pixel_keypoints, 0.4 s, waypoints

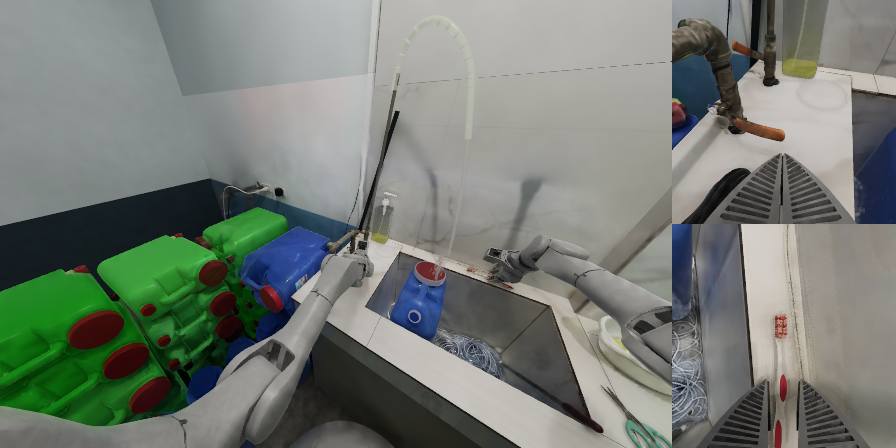R 683 227 823, 22 45 86, 55 -79 28, 31. L 128 184 855, 24 17 96, 95 15 -27, 0. Base. Camera 637, 0 -87 -50

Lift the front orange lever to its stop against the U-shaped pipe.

R674561466656582468661563473 L525557544530556539526554538 B500500500
